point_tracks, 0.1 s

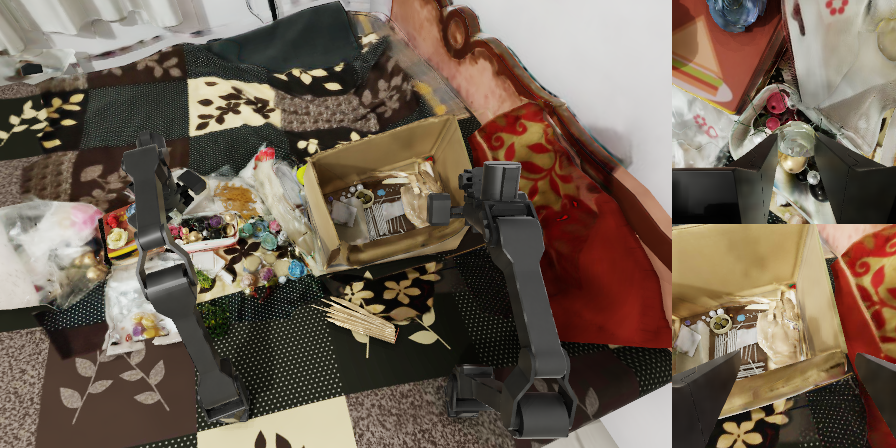R 273 -49 838, 1 -28 96, 100 -2 -1, 86. L -400 -19 981, -17 42 89, 59 -68 44, 22. Camera 975, -1 -53 -85
0: (484.8, 215.7, 0.723)
1: (439.7, 201.6, 0.839)
2: (489.9, 200.5, 0.837)
10: (164.5, 192.4, 0.875)
11: (181.1, 210.8, 0.990)
12: (168.1, 222.1, 0.972)

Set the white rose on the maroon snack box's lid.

0: (484.9, 215.8, 0.723)
1: (439.7, 201.5, 0.839)
2: (489.9, 200.5, 0.837)
10: (129.7, 198.2, 0.870)
11: (145.8, 219.0, 0.981)
12: (138.2, 228.6, 0.966)
